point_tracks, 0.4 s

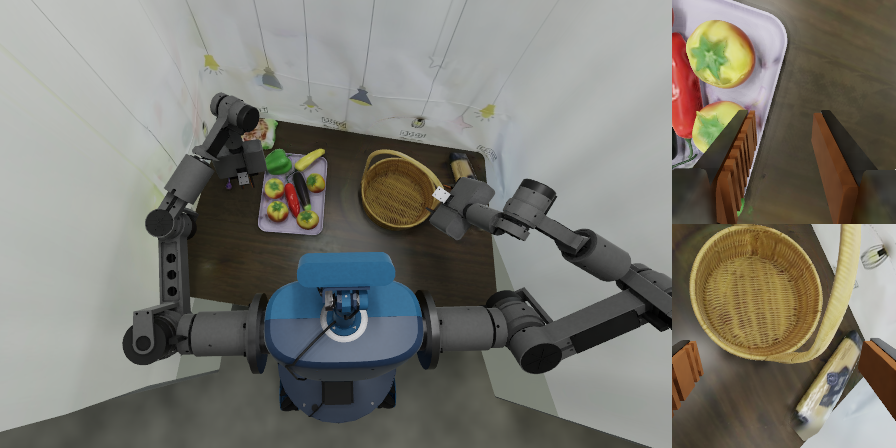R 269 -67 934, -19 -27 94, 58 -81 -11, 68. L -269 -122 1089, 0 54 84, -97 19 -12, 24. Camera 1173, 1 -32 -95
0: (463.4, 208.7, 0.821)
1: (428.8, 212.0, 0.939)
2: (449.5, 184.6, 0.930)
10: (238.4, 156.4, 0.988)
11: (240.1, 185.3, 1.087)
12: (254.6, 182.7, 1.092)

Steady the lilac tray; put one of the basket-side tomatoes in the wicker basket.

0: (443.9, 209.0, 0.841)
1: (412.4, 214.7, 0.958)
2: (430.3, 186.6, 0.951)
10: (250.2, 167.3, 1.040)
11: (251.9, 192.8, 1.141)
12: (263.6, 193.2, 1.140)
